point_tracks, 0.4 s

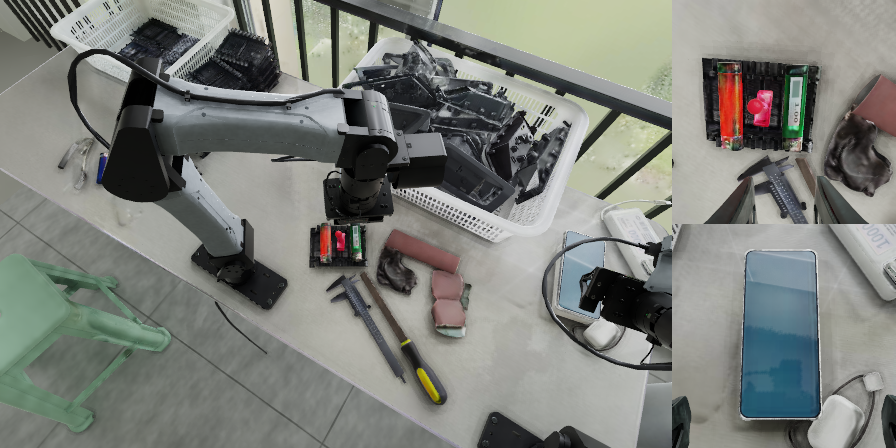R 444 105 574, 21 -14 97, 94 31 -16, 95. L 31 -12 633, -2 34 94, 100 -7 5, 30. Camera 695, -1 -47 -88
0: (669.6, 321.1, 0.458)
1: (580.0, 278.9, 0.584)
2: (657.9, 303.6, 0.565)
10: (359.8, 186.7, 0.520)
11: (368.3, 216.1, 0.634)
12: (339.6, 218.2, 0.632)

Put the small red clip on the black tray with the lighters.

0: (669.7, 321.0, 0.458)
1: (580.0, 278.7, 0.584)
2: (658.2, 303.5, 0.565)
10: (361.1, 186.5, 0.518)
11: (369.7, 216.6, 0.632)
12: (340.6, 218.4, 0.629)
